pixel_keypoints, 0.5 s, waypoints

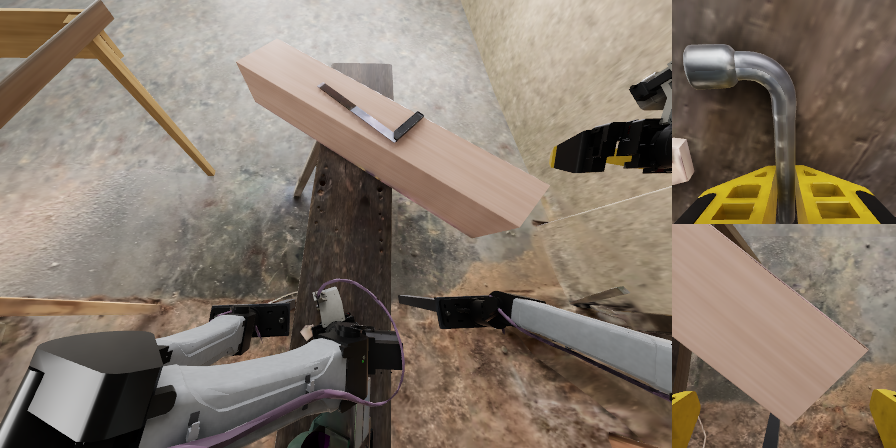R 433 -115 327, -3 -16 99, 100 -3 3, 94. L -4 271 492, -9 32 94, 95 -25 17, 9. Camera 565, 3 -32 -95

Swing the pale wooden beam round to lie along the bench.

R876371500 L504674486512650492491662487
